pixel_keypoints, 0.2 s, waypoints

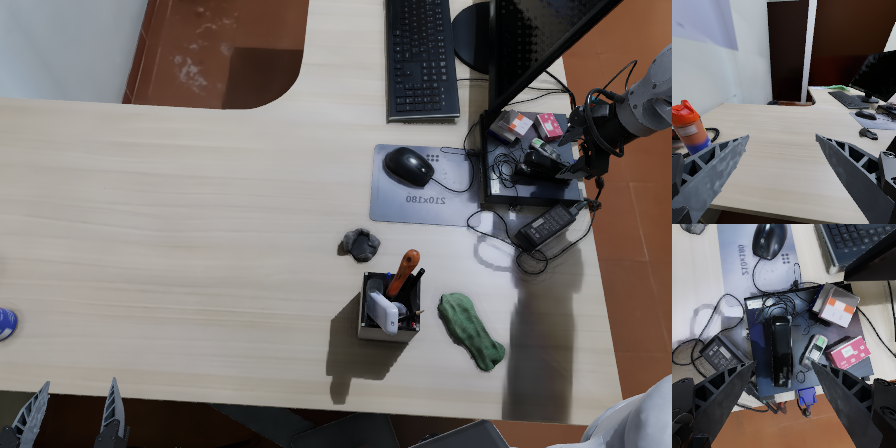R 413 -119 861, -30 30 90, 25 -89 38, 67. L -324 211 600, -6 -78 62, 100 -6 2, 83. Camera 836, 0 -40 -92

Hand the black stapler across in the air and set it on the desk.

R773360514718435514722381511
